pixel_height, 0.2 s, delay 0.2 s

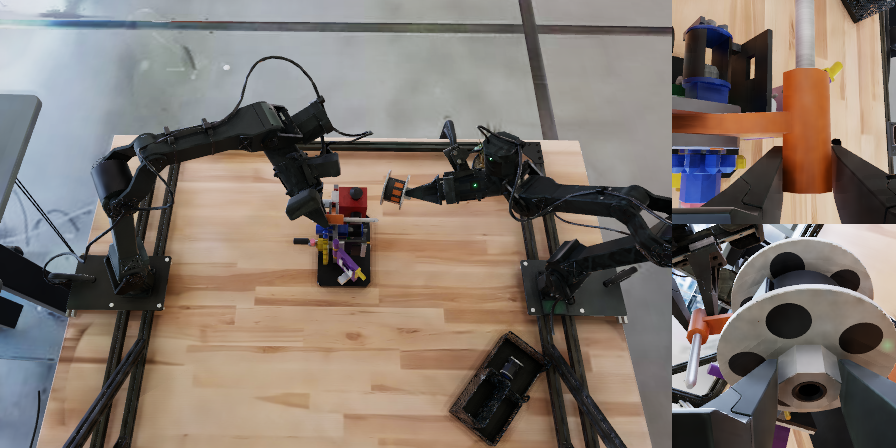R 154 856 450, -97 25 -1, 21 83 52, 24. L -25 832 379, 49 66 -57, -1 -64 -77, 18. Camera 1030, 0 91 41, 100 0 0

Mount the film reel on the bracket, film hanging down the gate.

R414199187468491514476 L324220198500500500482
